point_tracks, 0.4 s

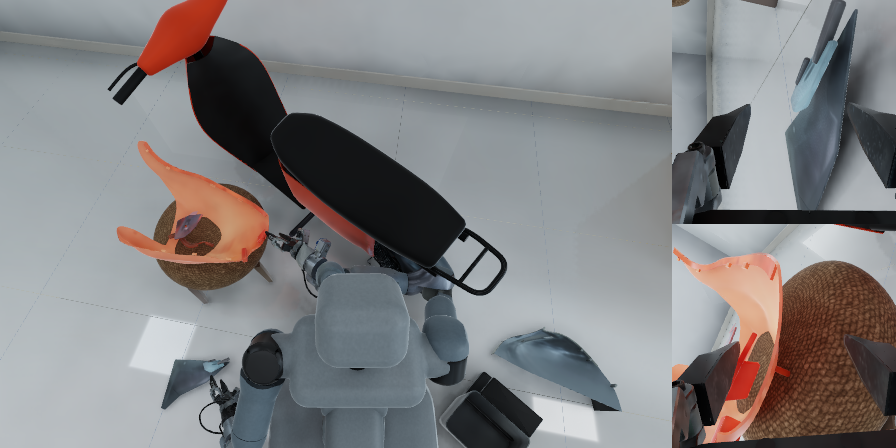R -227 35 1247, -72 -45 53, 55 10 83, 70. L -482 626 1374, -53 -50 68, 36 59 72, 62. Camera 1587, -2 -47 -88
0: (295.3, 249.5, 1.183)
1: (264.9, 232.6, 1.210)
2: (282.2, 234.5, 1.284)
10: (225.7, 405.2, 1.292)
11: (222.7, 382.0, 1.404)
12: (210.1, 376.6, 1.344)

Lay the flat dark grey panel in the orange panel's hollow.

10: (228.6, 406.4, 1.315)
11: (225.0, 383.8, 1.427)
12: (213.0, 378.2, 1.367)
